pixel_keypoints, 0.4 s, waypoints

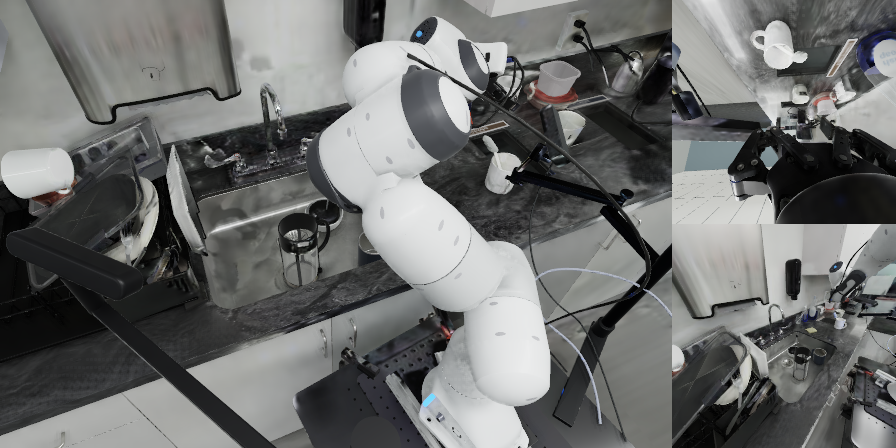R 418 -307 1051, 76 20 62, -30 -74 60, 71. Camera 863, 0 -66 -75

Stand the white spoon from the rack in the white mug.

done
